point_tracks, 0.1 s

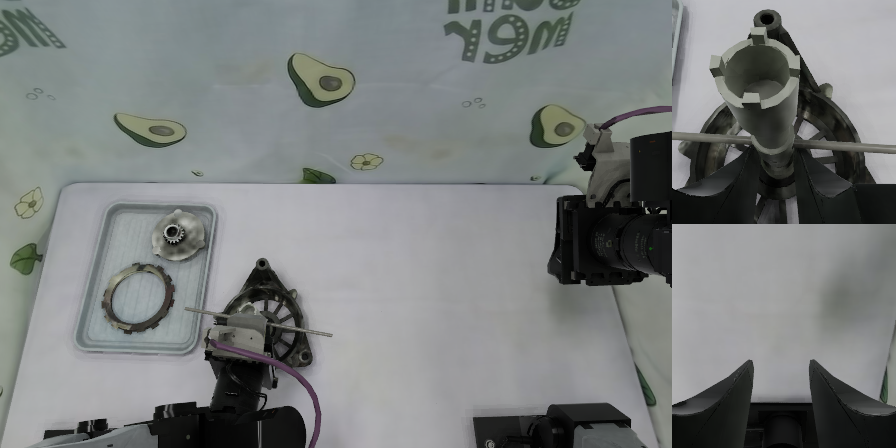R 299 50 572, -1 -3 100, 100 -4 1, 38. L -114 150 657, 9 -75 65, 99 11 -2, 22. Camera 728, 0 -38 -92
0: (631.9, 276.7, 0.452)
1: (546.3, 264.0, 0.572)
2: (591.1, 262.4, 0.573)
10: (239.3, 408.7, 0.579)
11: (272.5, 327.0, 0.657)
12: (244.4, 323.9, 0.657)

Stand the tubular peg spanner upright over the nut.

0: (631.9, 276.8, 0.452)
1: (546.2, 263.9, 0.572)
2: (591.1, 262.3, 0.573)
10: (240.4, 408.8, 0.583)
11: (267.5, 326.9, 0.661)
12: (250.5, 325.0, 0.661)
